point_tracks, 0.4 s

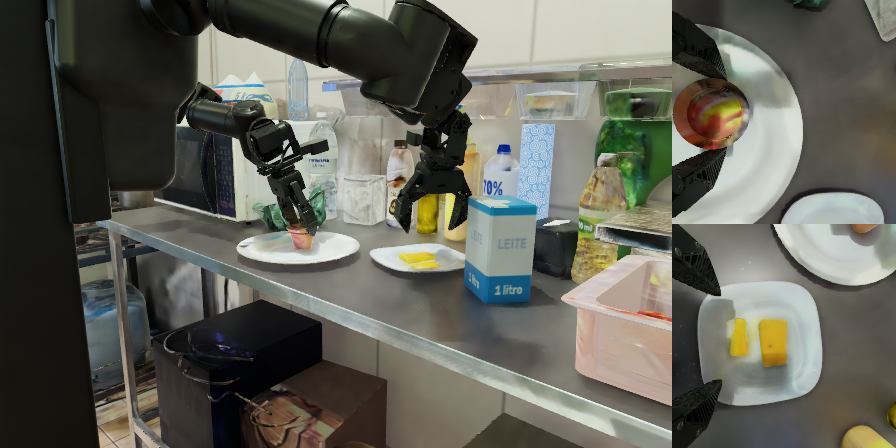R 190 34 1033, -6 89 44, 96 -7 27, 95. L -74 28 1204, 30 88 37, 50 19 -85, 78. Camera 327, 0 -98 -22
0: (436.8, 186.6, 0.979)
1: (402.3, 242.5, 1.017)
2: (452.7, 238.4, 1.048)
10: (289.0, 190.6, 1.159)
11: (314.9, 240.1, 1.162)
12: (296.7, 231.5, 1.245)

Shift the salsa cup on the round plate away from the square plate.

0: (436.8, 186.6, 0.979)
1: (402.3, 242.6, 1.017)
2: (452.7, 238.4, 1.048)
10: (289.0, 186.5, 1.156)
11: (314.1, 235.8, 1.163)
12: (297.4, 228.1, 1.239)
